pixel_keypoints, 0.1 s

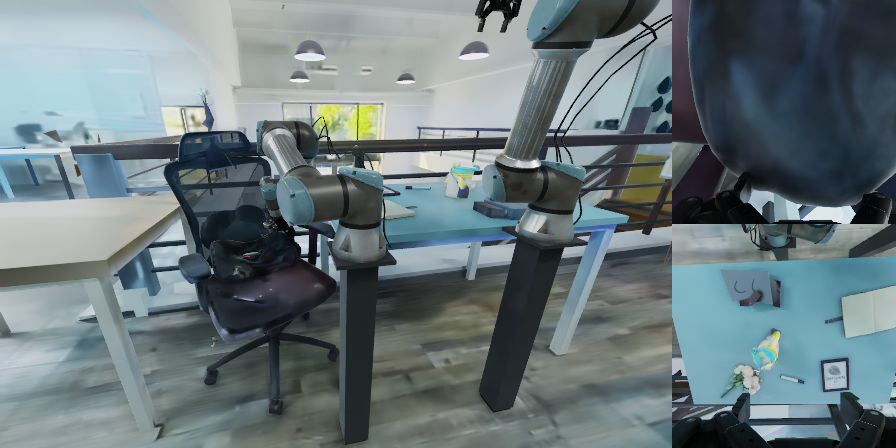R 558 -689 961, -3 80 60, -98 9 -16, 87. L -260 76 1409, 13 75 65, -79 -31 52, 88. Camera 350, 0 -94 -34

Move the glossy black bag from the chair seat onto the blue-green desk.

R667151500668216501640215499 L447498486447517488460529485
